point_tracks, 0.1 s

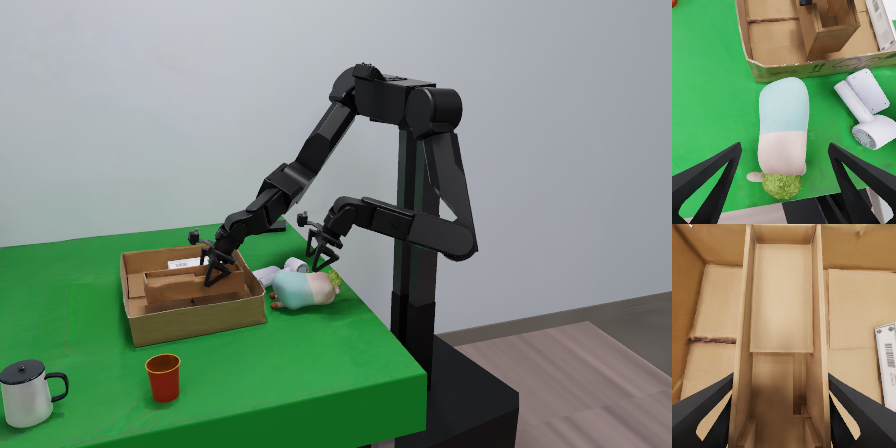R -366 149 1761, -53 84 8, -38 -32 87, 77. L -64 101 1732, -54 82 19, -21 -35 91, 98. Base. Camera 827, 0 -94 -34
0: (227.6, 241.2, 1.751)
1: (209.1, 284.3, 1.719)
2: (202.0, 270.6, 1.803)
10: (336.0, 224.7, 1.709)
11: (308.9, 252.1, 1.786)
12: (316.6, 269.4, 1.678)
base: (0.000, 0.000, 0.000)

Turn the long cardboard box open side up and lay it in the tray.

0: (228.4, 246.8, 1.760)
1: (210.5, 289.6, 1.732)
2: (203.7, 276.3, 1.811)
10: (335.7, 225.0, 1.709)
11: (308.7, 252.6, 1.786)
12: (316.5, 269.9, 1.676)
